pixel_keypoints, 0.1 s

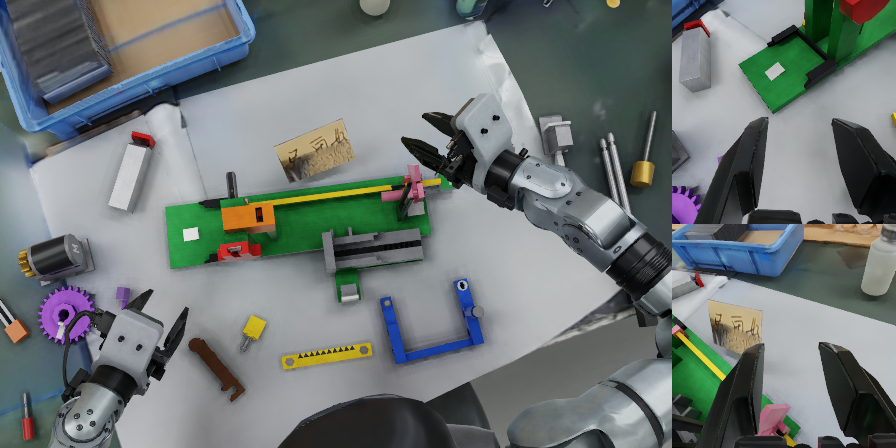R 100 -109 728, -73 -48 50, 66 -69 30, 35. L -206 100 747, 30 -64 70, 88 48 6, 42. Camera 824, 0 -18 -98

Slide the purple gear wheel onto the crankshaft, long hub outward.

R674429501571387502602339503 L260739494339642504290603502
